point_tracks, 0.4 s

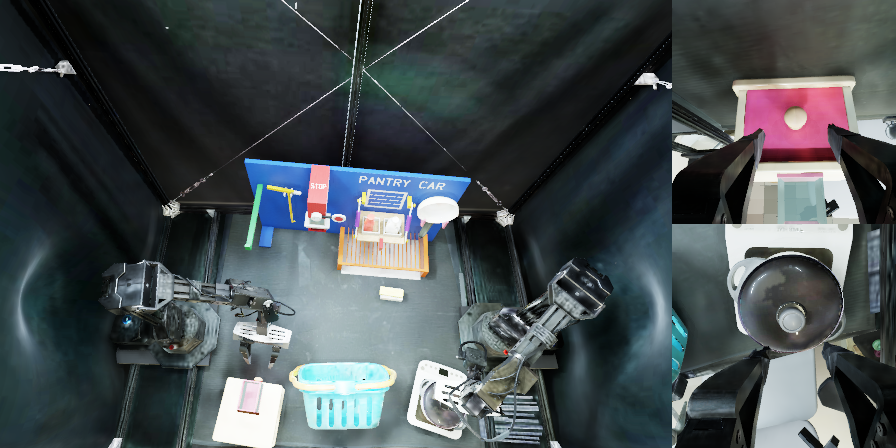R 297 449 985, -4 44 90, 96 25 -8, 40. L -212 386 1086, -13 87 48, 99 16 -1, 49. Camera 1244, 5 -44 -89
0: (470.6, 401.3, 0.878)
1: (442.4, 399.5, 0.988)
2: (465.9, 406.4, 0.983)
10: (261.4, 331.4, 1.029)
11: (271.8, 365.5, 1.086)
12: (247.3, 361.4, 1.087)

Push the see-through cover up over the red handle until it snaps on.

0: (470.6, 401.3, 0.878)
1: (442.3, 399.5, 0.988)
2: (466.0, 406.4, 0.983)
10: (261.6, 329.5, 1.031)
11: (272.1, 365.7, 1.081)
12: (247.0, 361.8, 1.082)
